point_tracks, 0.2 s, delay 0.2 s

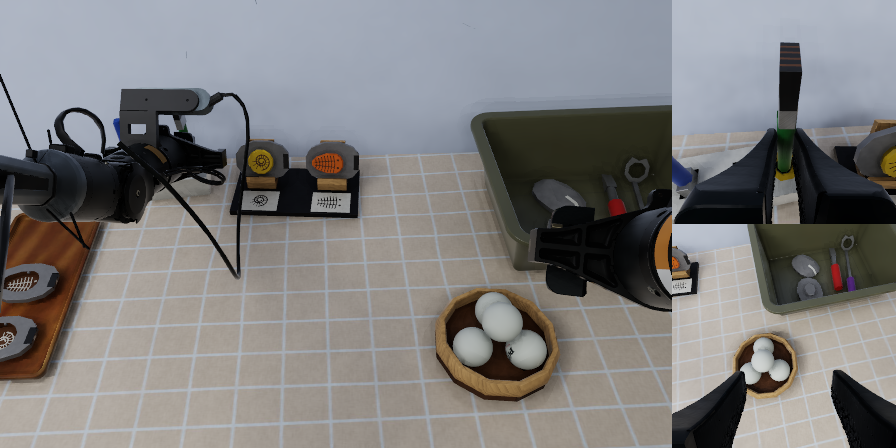R 199 25 398, 12 8 99, 99 11 -13, 65. L -199 -105 732, 7 -34 94, 100 3 -7, 11. Camera 525, -2 -70 -71
0: (704.4, 254.7, 0.279)
1: (552.4, 251.8, 0.403)
2: (677.7, 265.4, 0.393)
10: (148.8, 166.6, 0.619)
11: (195.8, 144.5, 0.731)
12: (172.9, 144.1, 0.733)

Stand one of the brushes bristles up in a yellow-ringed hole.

0: (704.9, 254.5, 0.279)
1: (551.9, 251.6, 0.403)
2: (678.3, 265.4, 0.392)
10: (153.3, 178.4, 0.632)
11: (195.4, 156.4, 0.744)
12: (180.7, 156.0, 0.746)
